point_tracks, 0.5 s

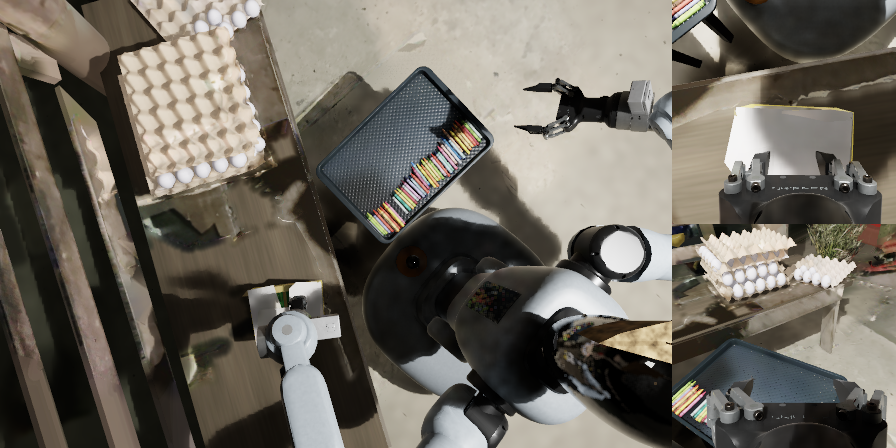R 414 -259 1012, -80 -17 58, 25 -96 7, 85. L -81 218 1107, 0 5 100, 11 99 -5, 51. Camera 1242, 0 -5 -100
0: (580.6, 109.6, 0.942)
1: (515.7, 130.6, 1.008)
2: (526.4, 86.2, 1.015)
10: (298.9, 321.3, 0.987)
11: (304.6, 327.6, 1.105)
12: (301.3, 298.4, 1.108)

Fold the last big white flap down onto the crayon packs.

0: (580.6, 109.7, 0.942)
1: (515.6, 130.7, 1.008)
2: (526.4, 86.0, 1.015)
10: (299.1, 321.3, 0.987)
11: (305.0, 327.9, 1.105)
12: (301.6, 298.0, 1.109)
